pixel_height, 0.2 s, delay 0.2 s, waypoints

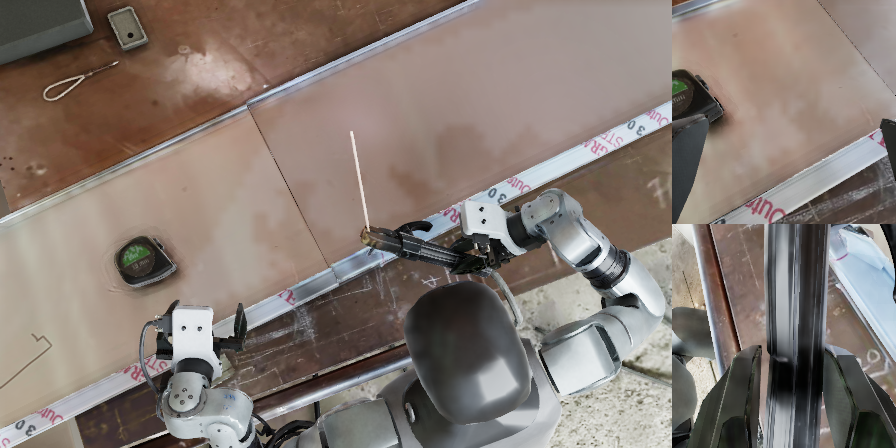R 182 1254 221, -73 62 -28, -3 38 93, 26. L -171 1189 142, 6 58 81, 100 -1 -6, 82. Camera 1367, 0 98 22, 100 0 0

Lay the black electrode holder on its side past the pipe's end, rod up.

R507261095537478474474
